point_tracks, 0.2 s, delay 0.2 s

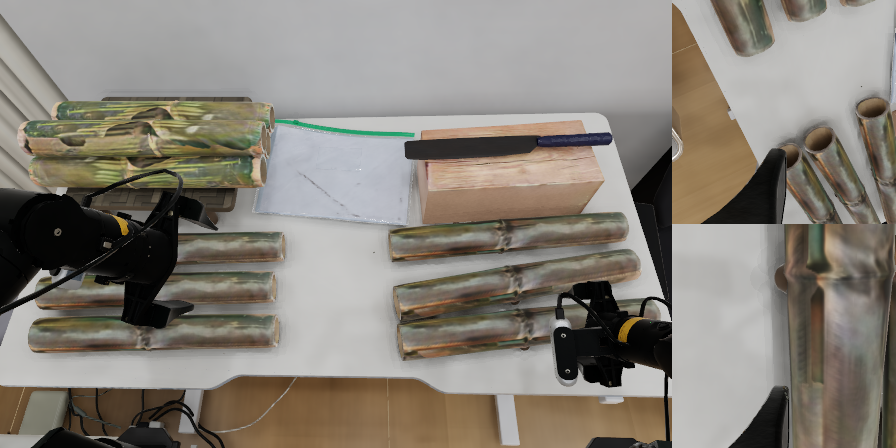R 367 158 731, -9 8 99, -8 -99 8, 87. L -174 51 578, 32 21 92, 26 -96 13, 92. Camera 855, -6 -48 -88
0: (628.2, 338.3, 0.612)
1: (577.9, 361.5, 0.727)
2: (569.4, 291.3, 0.735)
10: (120.5, 250.2, 0.467)
11: (206.8, 222.1, 0.585)
12: (179.1, 310.8, 0.571)

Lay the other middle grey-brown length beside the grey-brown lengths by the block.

0: (632.0, 342.3, 0.595)
1: (580.8, 365.5, 0.710)
2: (572.3, 292.9, 0.718)
10: (120.4, 250.2, 0.467)
11: (206.9, 222.0, 0.585)
12: (179.1, 310.8, 0.570)
